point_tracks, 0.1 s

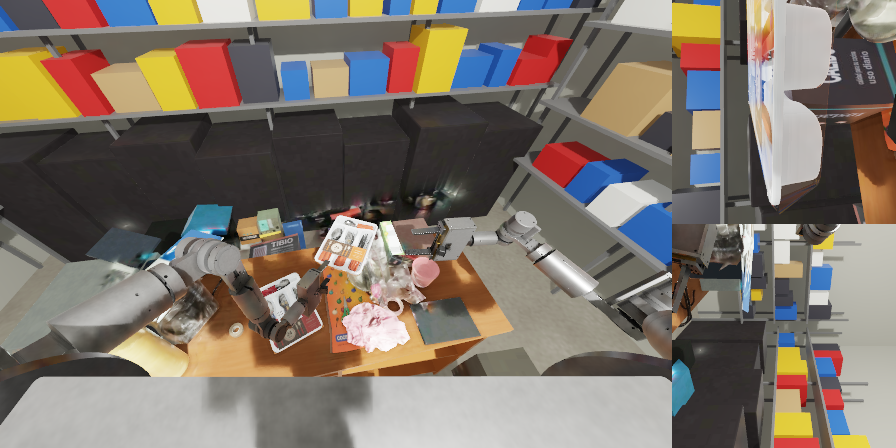R 247 60 736, -100 6 -2, -2 -69 -72, 96. L -40 198 942, 48 -49 73, -2 82 57, 96. Base. Camera 1006, -2 -69 -72
0: (449.4, 240.5, 0.739)
1: (408.9, 253.5, 0.778)
2: (416.9, 230.7, 0.694)
10: (310.1, 292.9, 0.855)
11: (326.5, 281.6, 0.975)
12: (326.2, 261.9, 0.909)
base: (0.000, 0.000, 0.000)

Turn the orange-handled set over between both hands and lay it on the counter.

0: (449.5, 240.5, 0.739)
1: (409.0, 253.3, 0.778)
2: (416.9, 230.8, 0.694)
10: (308.4, 293.1, 0.863)
11: (324.6, 281.7, 0.983)
12: (325.9, 262.9, 0.914)
